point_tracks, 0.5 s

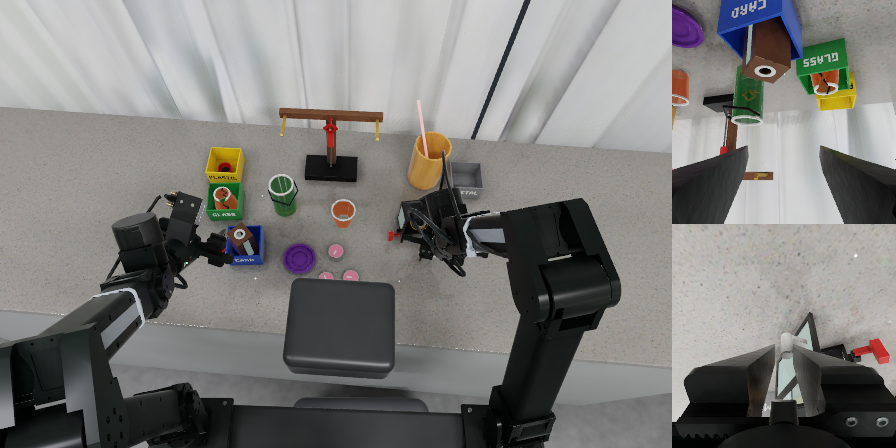R 220 60 929, 7 18 98, -97 -21 11, 16. L -242 11 818, 24 -37 90, -95 -29 14, 55. Camera 920, 0 -45 -89
0: (447.9, 244.4, 0.811)
1: (446.2, 253.5, 0.927)
2: (429.5, 249.8, 0.931)
10: (172.2, 257.7, 0.710)
11: (191.3, 224.4, 0.823)
12: (226.9, 235.6, 0.813)

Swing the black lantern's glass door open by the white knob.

0: (476.8, 236.6, 0.812)
1: (466.8, 252.2, 0.927)
2: (450.7, 254.5, 0.925)
10: (172.0, 257.6, 0.710)
11: (190.9, 224.3, 0.823)
12: (227.0, 235.7, 0.813)
